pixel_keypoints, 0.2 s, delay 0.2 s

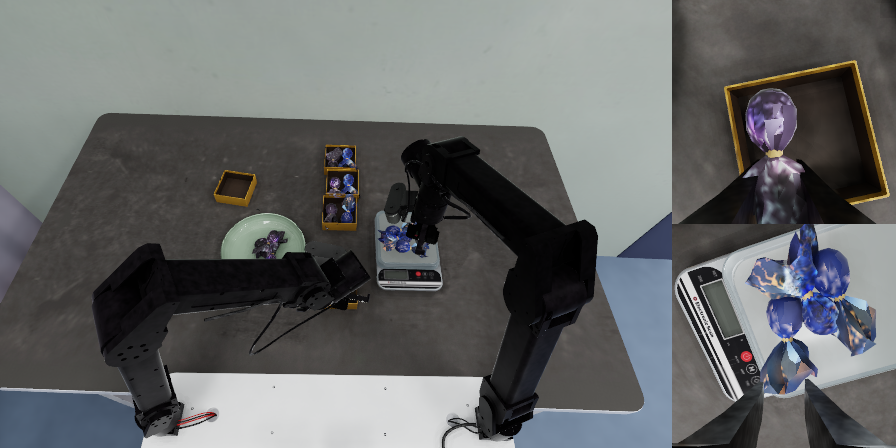R 182 26 836, 1 54 84, 33 -80 51, 24. L -15 142 843, 8 14 99, 97 20 -11, 20. Camera 827, 0 -55 -83

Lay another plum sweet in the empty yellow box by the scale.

R598465502585531497588503503 L487606518498604517488600515
